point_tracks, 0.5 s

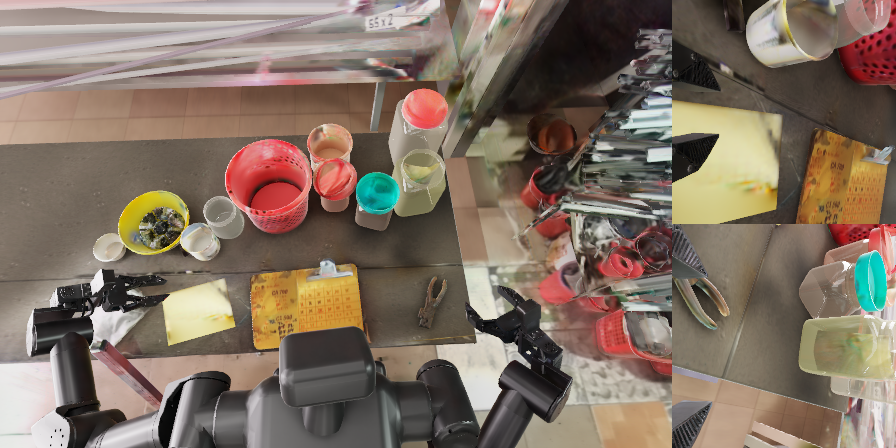R 411 200 1073, -35 -47 81, 90 -40 16, 103. L -523 199 1127, 67 3 74, 36 86 -36, 39. Camera 1208, 1 -38 -92
0: (508.5, 321.7, 0.976)
1: (460.2, 302.4, 1.063)
2: (496.1, 284.2, 1.083)
10: (119.8, 294.0, 1.038)
11: (165.4, 298.7, 1.117)
12: (161.6, 280.6, 1.138)

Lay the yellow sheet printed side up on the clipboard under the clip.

10: (126.0, 287.5, 1.063)
11: (169.3, 295.3, 1.140)
12: (167.3, 277.5, 1.161)
